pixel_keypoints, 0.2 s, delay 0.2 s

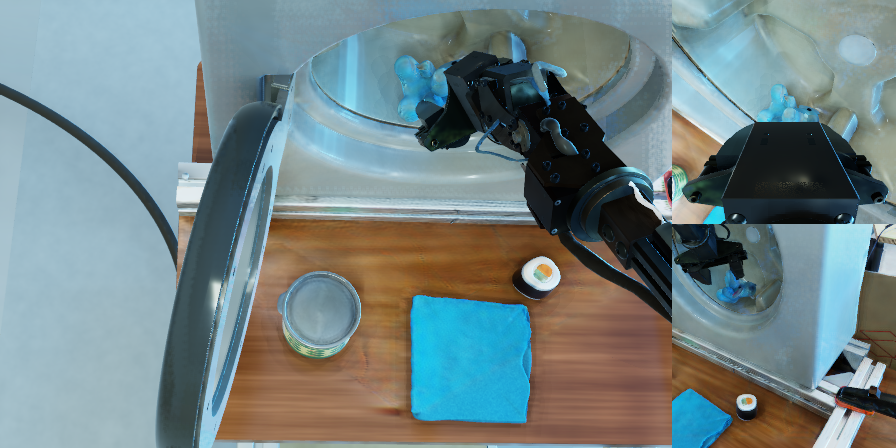R 93 -96 728, -24 -26 94, 82 -57 6, 42. Camera 829, 8 -33 -94

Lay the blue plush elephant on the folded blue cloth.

R683334501587329501648266500
